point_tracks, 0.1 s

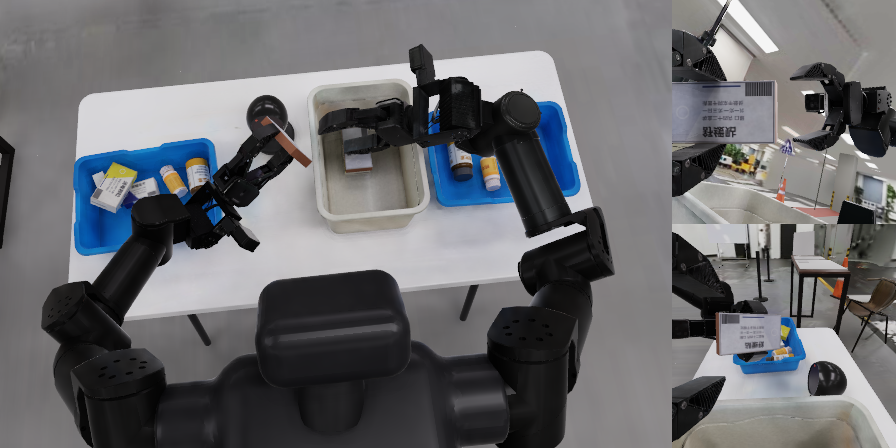R -8 -157 1102, -85 12 52, 53 27 80, 83. L -101 -167 1158, 71 -70 -12, 43 30 85, 61. Camera 1296, -2 -35 -94
0: (389.8, 124.4, 1.039)
1: (315.6, 126.9, 1.060)
2: (346.1, 148.5, 1.143)
10: (240.6, 180.9, 1.172)
11: (294.0, 145.7, 1.193)
12: (272.6, 127.9, 1.124)

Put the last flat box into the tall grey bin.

0: (390.2, 127.1, 1.040)
1: (315.3, 129.3, 1.055)
2: (343.8, 152.8, 1.139)
10: (247.0, 175.6, 1.175)
11: (296.8, 138.3, 1.168)
12: (285.5, 129.7, 1.135)
